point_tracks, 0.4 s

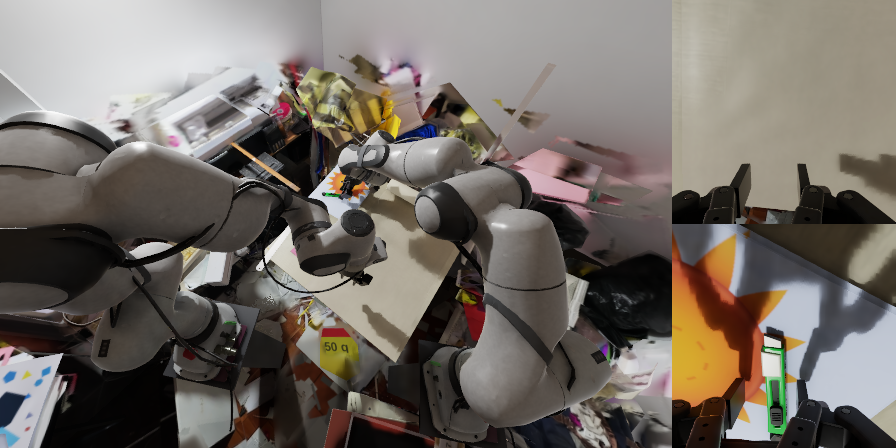R 27 -138 1070, -40 44 80, -13 84 -53, 45. L 43 177 782, 0 52 86, 85 45 -28, 40. Camera 864, -1 -52 -85
0: (354.5, 177.1, 0.973)
1: (342.9, 187.6, 1.087)
2: (341.1, 198.8, 1.053)
10: (351.0, 264.5, 0.679)
11: (357.3, 283.1, 0.773)
12: (341.4, 273.5, 0.790)

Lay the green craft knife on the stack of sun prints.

0: (354.2, 175.6, 0.968)
1: (342.7, 184.9, 1.086)
2: (340.5, 198.9, 1.043)
10: (351.0, 264.5, 0.679)
11: (357.2, 283.1, 0.773)
12: (341.3, 273.5, 0.790)
